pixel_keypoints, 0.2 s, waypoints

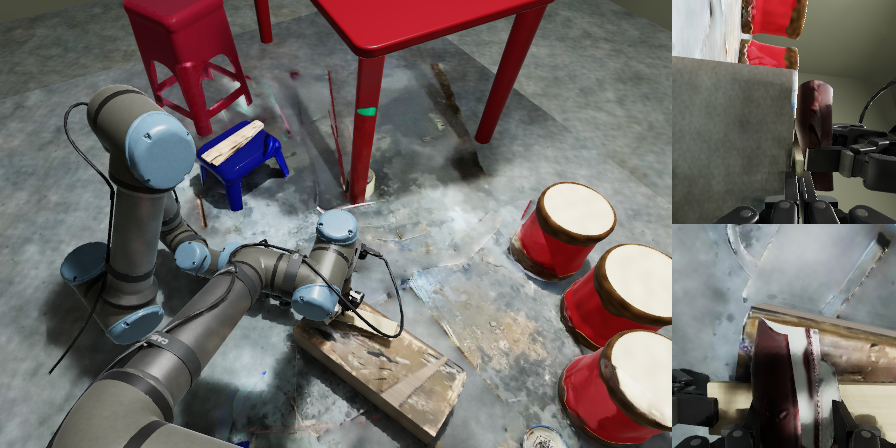R -5 196 987, -1 61 79, 91 34 -25, 51. L -74 190 1021, 89 25 -38, -9 -72 -69, 5. Camera 1034, 0 -59 -81

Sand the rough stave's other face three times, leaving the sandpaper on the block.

R501586498495620493506627503 L431592500470610503471617497
